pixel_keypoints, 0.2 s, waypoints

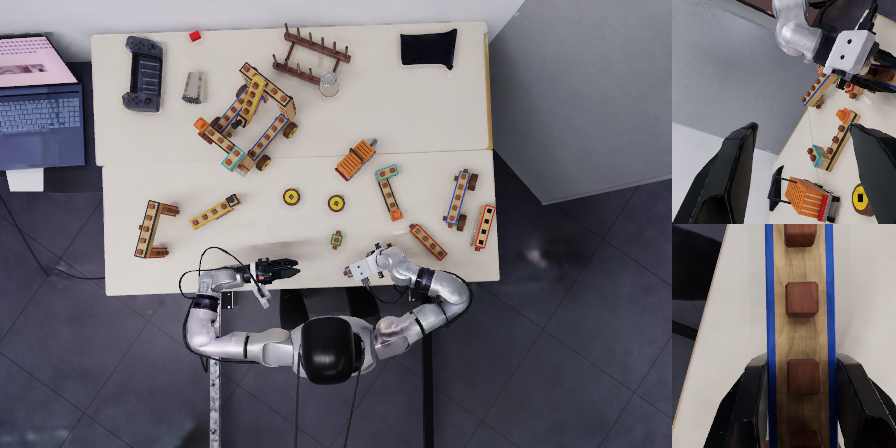R 104 113 1452, -25 15 96, -41 -91 3, 31. L -107 112 1275, 99 -13 3, 3 44 90, 50. Camera 1505, 0 -5 -100

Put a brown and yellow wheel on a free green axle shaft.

R550546485533554484532544484 L413574500460572503458556497
